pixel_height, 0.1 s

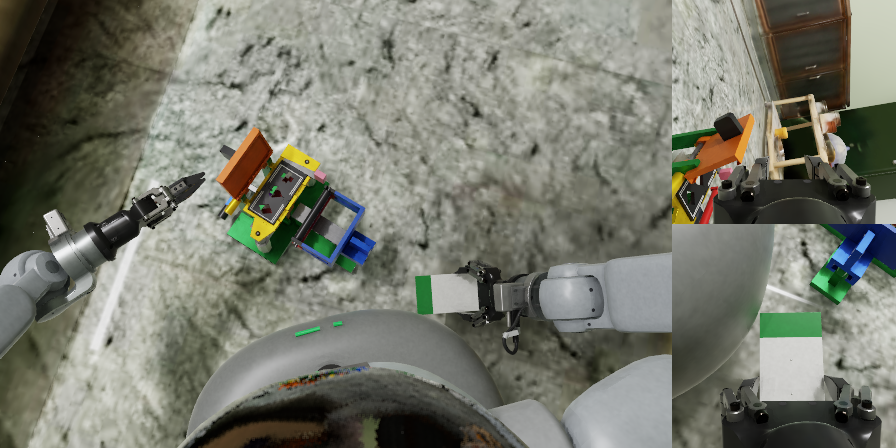R 231 1135 147, -38 91 14, -6 -17 98, 73. L -228 951 310, 80 11 60, 19 -98 -6, 39. Camera 1261, 0 97 24, 100 0 0

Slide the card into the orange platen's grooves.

R443282141507492504489 L202188312506505510494
